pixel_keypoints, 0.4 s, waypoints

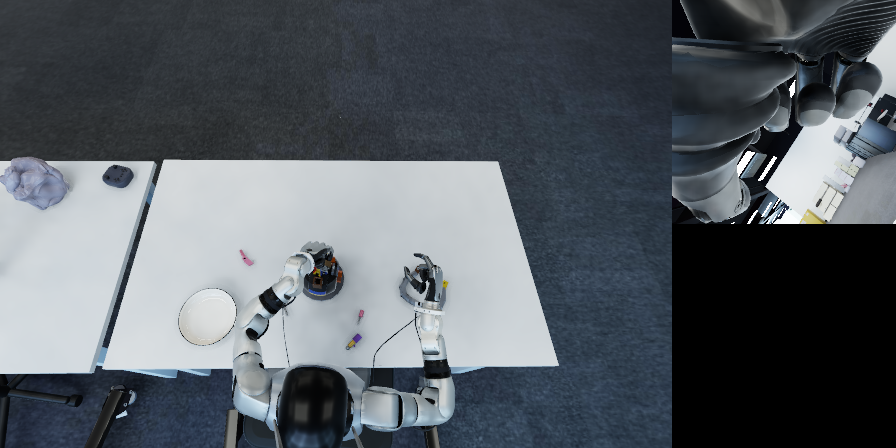R 202 105 912, -80 -60 9, 58 -80 -17, 36, tips -39 71 131, -37 119 130, -32 75 77, -47 78 73, -57 81 60. L -25 121 1033, 48 61 63, 30 -79 54, 21, tips 14 79 130, 12 114 129, 14 81 76, 29 84 75, 42 84 66. Camera 1121, 2 -48 -88

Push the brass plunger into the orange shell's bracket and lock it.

R611599500567572501582544499t500500500i500499500m500500500 L467515475492540480487561474i500500500l500500500
